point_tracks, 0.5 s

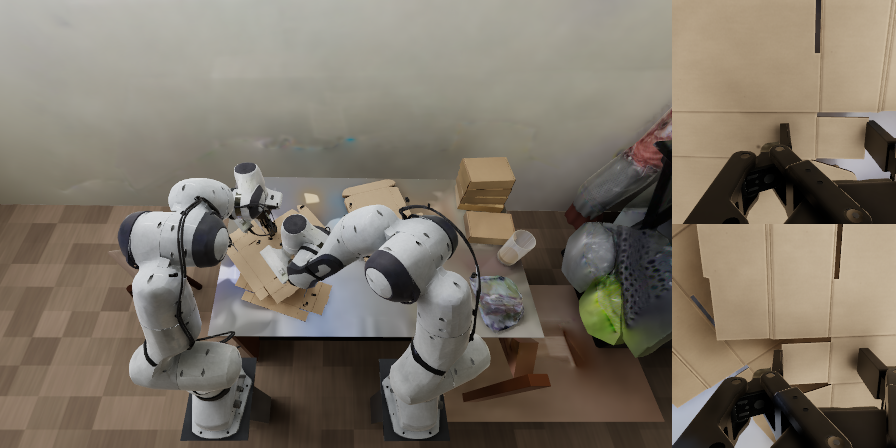R -146 153 1301, -9 45 89, -63 -72 30, 61. L -268 22 1373, 4 58 81, -63 -62 47, 60. Camera 1247, 2 -52 -86
0: (296.5, 253.0, 1.194)
1: (303.4, 273.2, 1.289)
2: (290.5, 256.9, 1.313)
10: (261.3, 211.0, 1.276)
11: (262.6, 223.4, 1.392)
12: (273.5, 236.0, 1.354)

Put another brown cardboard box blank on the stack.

0: (300.5, 250.4, 1.197)
1: (307.0, 270.3, 1.293)
2: (293.6, 254.6, 1.315)
10: (264.2, 211.7, 1.275)
11: (265.0, 224.2, 1.391)
12: (276.6, 236.5, 1.354)
